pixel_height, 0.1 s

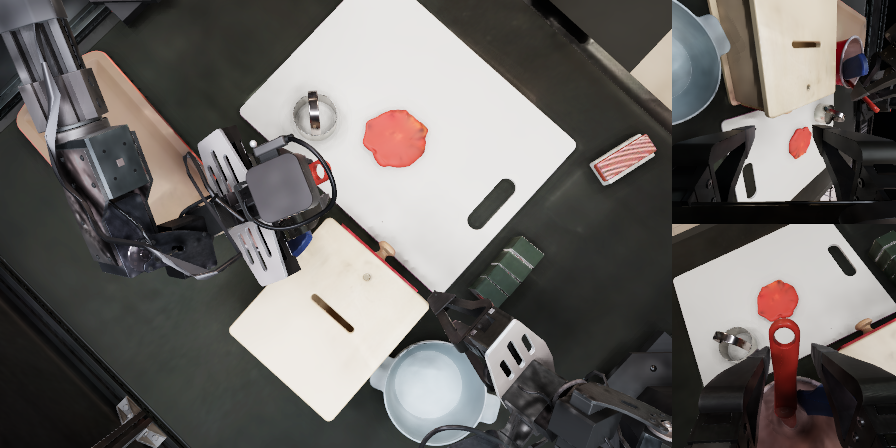R -25 601 94, 64 67 37, 42 11 -90, 35. L 116 597 -49, -60 70 39, -47 -70 54, 53. Camera 741, 0 100 8, 100 0 0

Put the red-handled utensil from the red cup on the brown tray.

R312177144499500501494 L502273127501513475500
